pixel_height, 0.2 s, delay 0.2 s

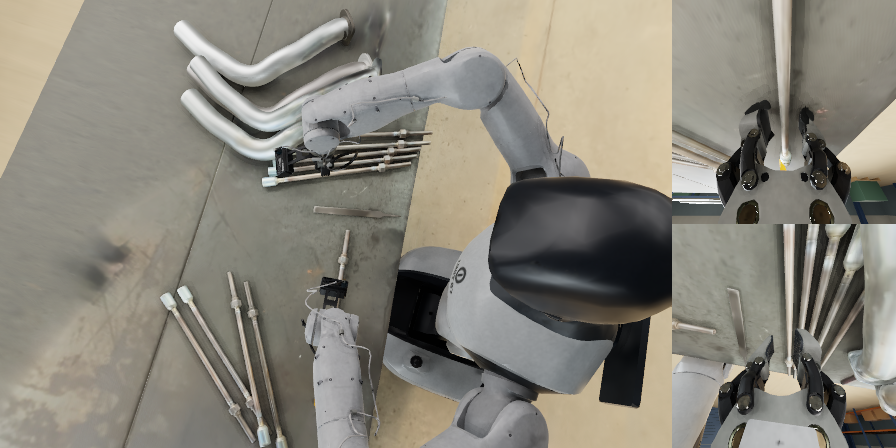R -25 993 411, 0 100 0, -12 0 99, 28. L -2 1068 -20, 0 100 0, 99 0 -17, 37. Camera 1086, 1 97 24, 100 -1 0

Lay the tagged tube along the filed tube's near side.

R324166093500499500499 L332328018500500500501
